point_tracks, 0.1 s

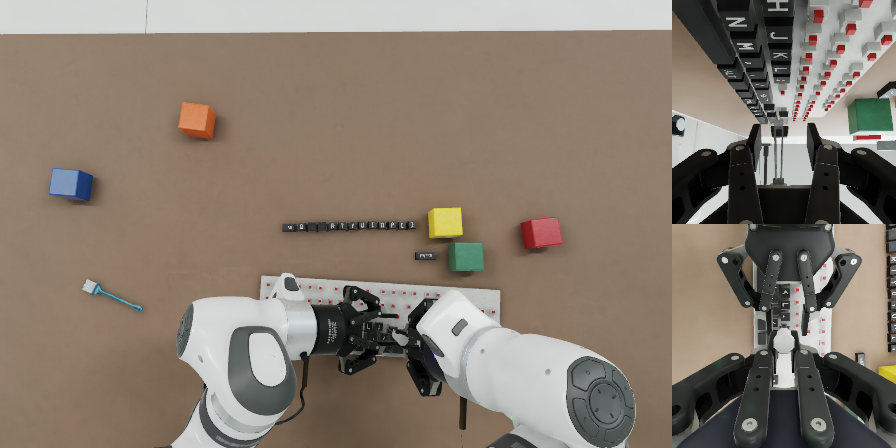R 105 174 704, -34 8 94, 6 -99 11, 15. L 90 177 779, 83 12 55, 7 -99 11, 42. Camera 867, 0 -11 -99
0: (450.0, 352.5, 0.591)
1: (404.5, 350.2, 0.702)
2: (405.4, 326.8, 0.705)
10: (329.7, 329.5, 0.713)
11: (390.2, 310.6, 0.783)
12: (388.1, 347.9, 0.776)

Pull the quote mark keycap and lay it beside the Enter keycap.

0: (450.0, 352.3, 0.591)
1: (404.6, 345.0, 0.702)
2: (405.2, 331.6, 0.705)
10: (332.4, 332.0, 0.707)
11: (392.3, 312.1, 0.778)
12: (390.6, 350.0, 0.771)
